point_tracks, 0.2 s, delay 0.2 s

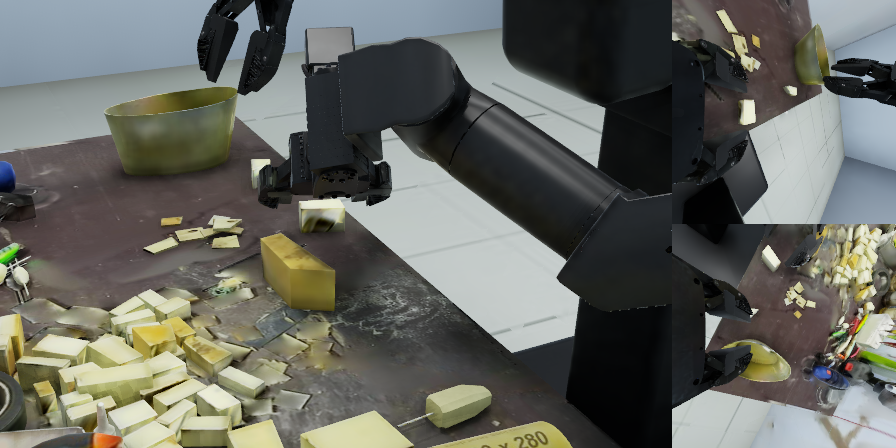R -142 -187 1184, -34 92 18, -77 -38 50, 45. L -18 -28 1052, -7 25 97, 100 -3 9, 71. Camera 468, 0 -90 -43
0: (257.7, -7.1, 1.162)
1: (246.2, 89.2, 1.168)
2: (210.7, 74.0, 1.201)
10: (327.7, 168.2, 0.936)
11: (359.5, 198.9, 1.056)
12: (282.1, 201.2, 1.048)

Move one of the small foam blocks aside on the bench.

0: (261.6, -5.4, 1.179)
1: (239.6, 86.8, 1.177)
2: (209.4, 70.9, 1.215)
10: (328.4, 180.6, 0.948)
11: (360.1, 209.4, 1.068)
12: (282.9, 212.1, 1.060)
